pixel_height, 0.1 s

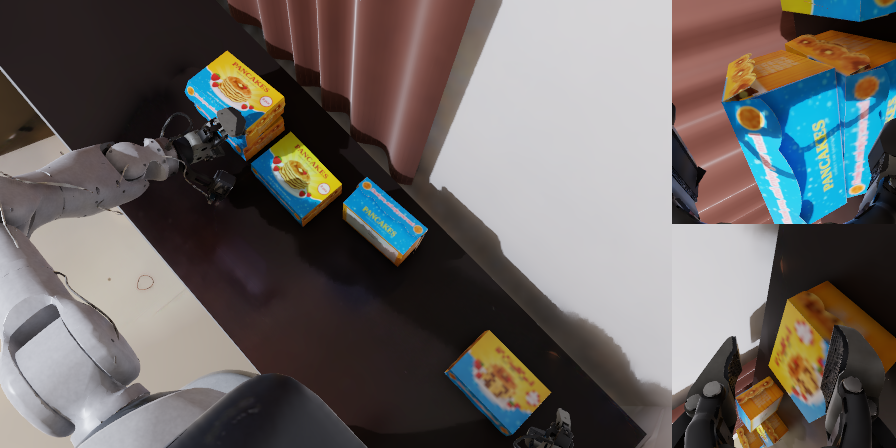R 396 1219 -36, 37 68 63, -34 73 -59, 60. L -210 1217 533, 75 45 49, -43 89 -16, 120. Camera 1344, 0 96 27, 100 0 0

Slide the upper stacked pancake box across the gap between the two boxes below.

R553424125500500500501 L223127131497493498501
